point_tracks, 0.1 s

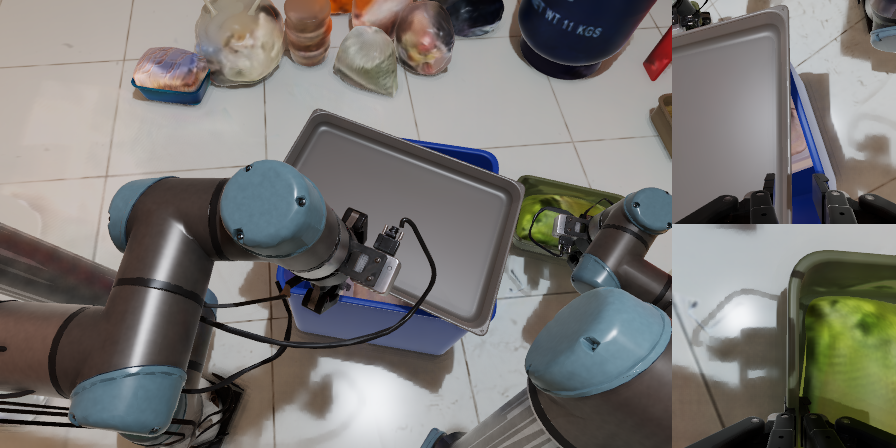R 507 61 1045, 4 27 96, 25 -93 25, 6. L 17 65 668, 22 26 94, -44 89 -14, 34. Camera 1016, 1 -45 -89
0: (594.7, 239.1, 0.930)
1: (567.6, 257.7, 1.042)
2: (569.2, 246.6, 1.049)
10: (327.5, 253.5, 0.555)
11: (339.7, 288.6, 0.664)
12: (356.5, 253.5, 0.672)

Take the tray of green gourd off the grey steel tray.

0: (592.5, 240.9, 0.936)
1: (565.4, 262.3, 1.047)
2: (567.8, 245.3, 1.056)
10: (327.3, 253.4, 0.555)
11: (339.5, 288.4, 0.664)
12: (356.1, 253.5, 0.672)
